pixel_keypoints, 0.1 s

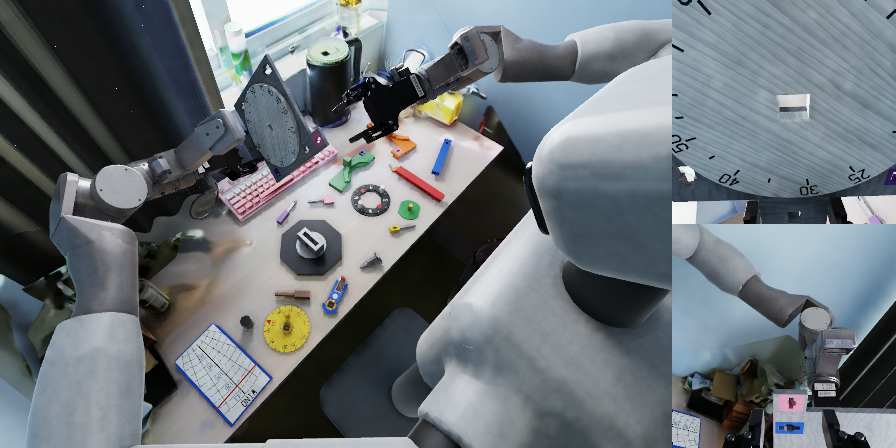R 21 -155 520, -81 50 -31, -49 -86 -12, 42. L -164 -143 648, 52 -38 76, 48 87 11, 48. Camera 798, 0 -52 -85

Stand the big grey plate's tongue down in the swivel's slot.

R572304500525377501503319500 L363410494418394490412377497
